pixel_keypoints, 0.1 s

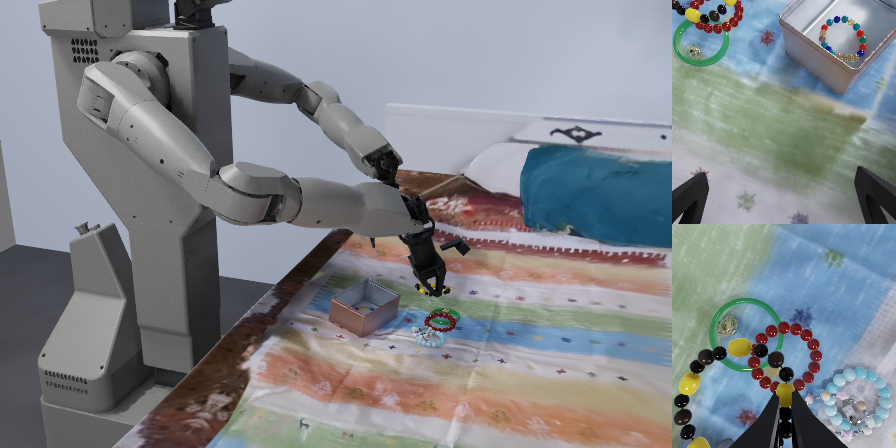R 237 160 1856, 32 87 37, 16 33 -93, 7. L 143 49 2034, 4 96 -27, -100 2 -8, 88. Camera 880, 0 -94 -34

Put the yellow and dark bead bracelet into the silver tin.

R571520492584582492587587495 L552463500533529500576527500
